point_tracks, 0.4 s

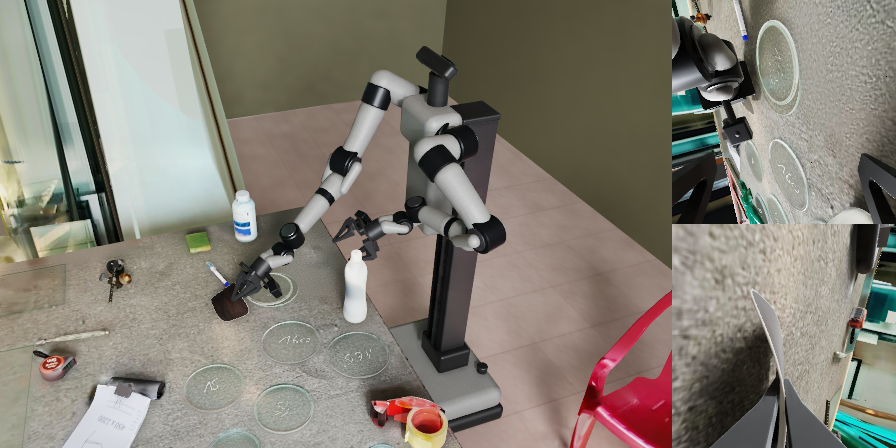R -290 213 1826, -64 74 -20, -36 -51 -78, 3. L 24 76 1889, -83 52 17, 52 65 55, 89. Camera 1251, 0 -83 -56
0: (262.9, 266.2, 1.850)
1: (237.3, 299.4, 1.835)
2: (233.6, 296.1, 1.818)
10: (378.0, 228.5, 1.868)
11: (353.2, 260.9, 1.919)
12: (334.4, 237.8, 1.859)

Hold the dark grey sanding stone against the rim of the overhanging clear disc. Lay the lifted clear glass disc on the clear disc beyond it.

0: (265.4, 269.7, 1.839)
1: (242.0, 305.2, 1.831)
2: (234.3, 298.3, 1.795)
10: (378.4, 228.8, 1.869)
11: (354.1, 261.3, 1.921)
12: (334.8, 238.3, 1.861)
